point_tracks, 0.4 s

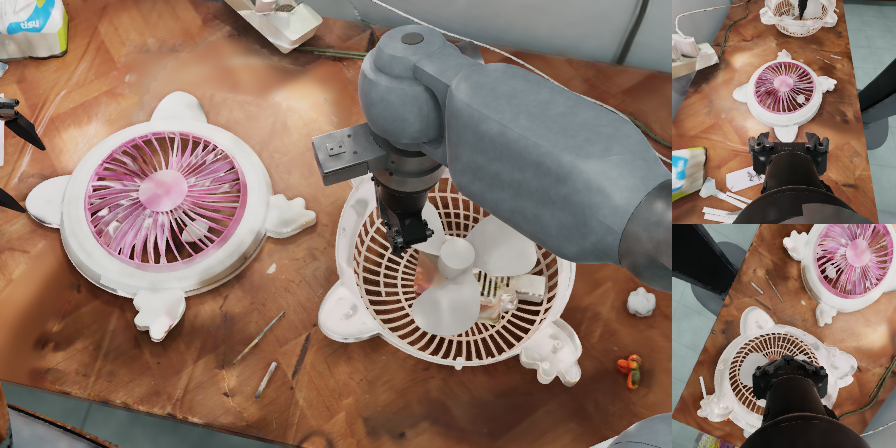R 68 31 1034, 0 49 87, -28 -84 47, 0. L -360 -54 1090, 43 48 77, -11 87 -48, 86. Camera 986, 0 -48 -87
0: (402.9, 196.7, 0.929)
1: (398.8, 259.1, 1.030)
2: (393.4, 243.9, 1.039)
10: (-42.4, 121.4, 0.998)
11: (20.7, 217.1, 1.065)
12: (44.3, 141.1, 1.116)

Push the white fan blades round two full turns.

0: (429.1, 154.9, 0.953)
1: (422.8, 219.6, 1.053)
2: (417.3, 204.7, 1.063)
10: (-42.4, 121.3, 0.998)
11: (20.7, 216.7, 1.065)
12: (44.2, 141.1, 1.116)
